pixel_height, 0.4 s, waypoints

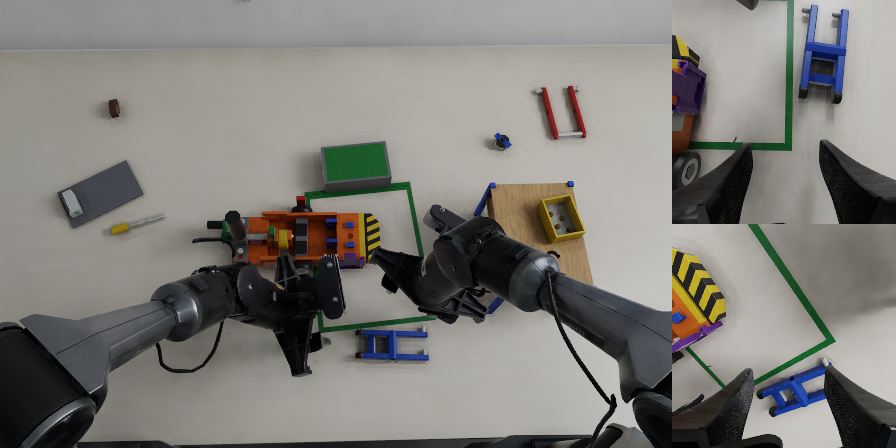R 111 776 232, -15 99 6, 87 16 -47, 59. L -25 804 203, 43 90 7, 16 0 -99, 56. Camera 850, 0 91 41, 100 0 0

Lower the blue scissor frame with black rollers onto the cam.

R412314076485555514501 L318321046500500500501
